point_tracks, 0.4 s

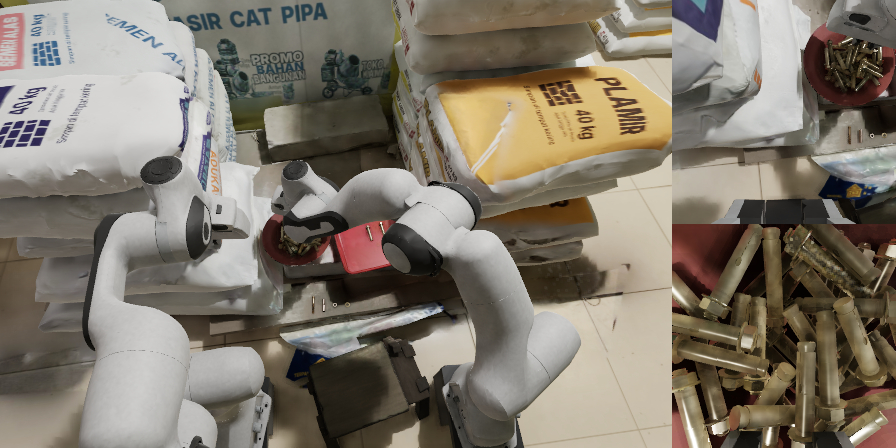R -97 -9 1326, 3 46 89, -96 -22 15, 23. L -286 36 942, 2 45 89, 100 -2 -1, 17. Camera 1302, -2 -50 -87
0: (301.8, 202.0, 1.220)
1: (312.1, 222.6, 1.323)
2: (299.3, 219.7, 1.329)
10: (192.9, 215.0, 0.835)
11: (218.2, 239.8, 0.942)
12: (201.8, 240.1, 0.942)

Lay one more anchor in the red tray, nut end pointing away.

0: (300.1, 202.2, 1.232)
1: (310.6, 222.6, 1.335)
2: (297.5, 219.5, 1.342)
10: (192.8, 215.0, 0.835)
11: (218.3, 239.7, 0.942)
12: (201.6, 240.1, 0.942)
